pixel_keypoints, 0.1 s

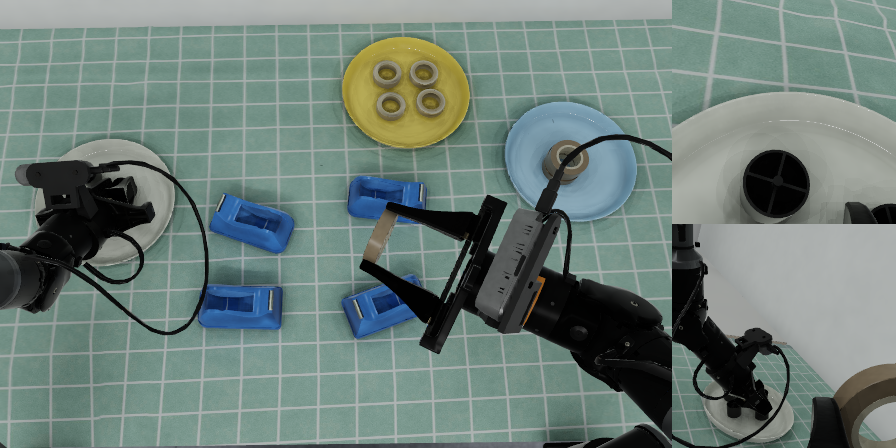R 48 15 610, -90 -41 13, 41 -91 0, 50. L -285 -48 889, 12 -52 85, 98 -5 -17, 25. Camera 858, 3 -35 -93

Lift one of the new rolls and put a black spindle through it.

R678610500539575500569477500 L238512484294438486266440486
